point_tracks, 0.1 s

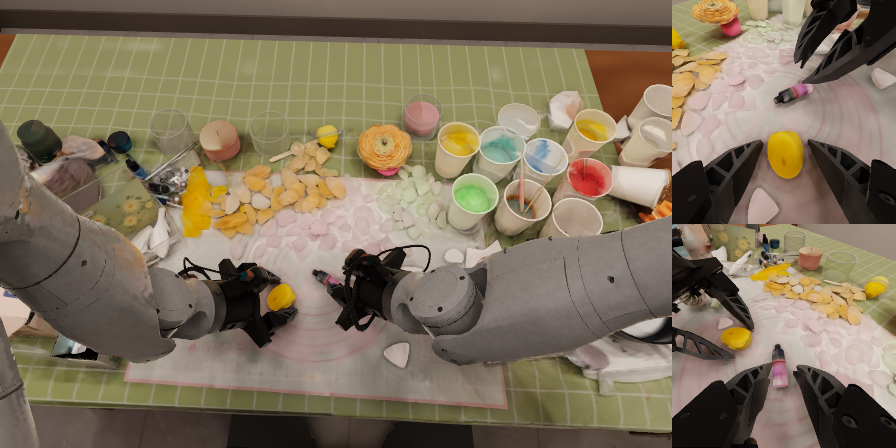R 9 91 738, -53 -8 84, 64 -70 33, 32. L -90 122 756, 56 5 83, 50 78 -38, 54. Camera 748, 0 -44 -90
0: (387.7, 295.0, 0.637)
1: (331.7, 290.9, 0.729)
2: (351.5, 267.8, 0.747)
10: (229.0, 303.7, 0.656)
11: (292.8, 315.2, 0.742)
12: (273.0, 278.3, 0.770)

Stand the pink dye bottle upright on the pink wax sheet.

0: (390.3, 295.5, 0.634)
1: (333.7, 291.6, 0.726)
2: (353.9, 267.9, 0.744)
10: (226.8, 304.3, 0.651)
11: (292.8, 318.2, 0.735)
12: (269.8, 276.0, 0.767)
